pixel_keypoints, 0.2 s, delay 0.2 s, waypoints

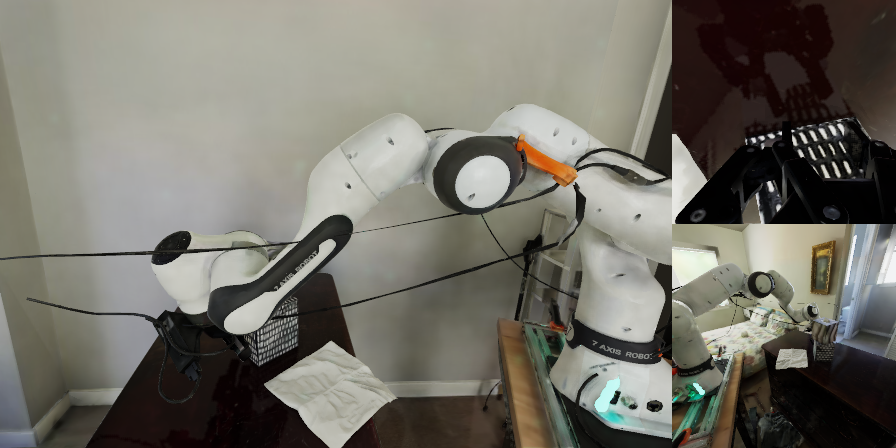R -221 285 748, 12 72 68, -68 -44 58, 49. Camera 507, 5 -96 -26

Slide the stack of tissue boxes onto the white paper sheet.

R408630538432685535415653537
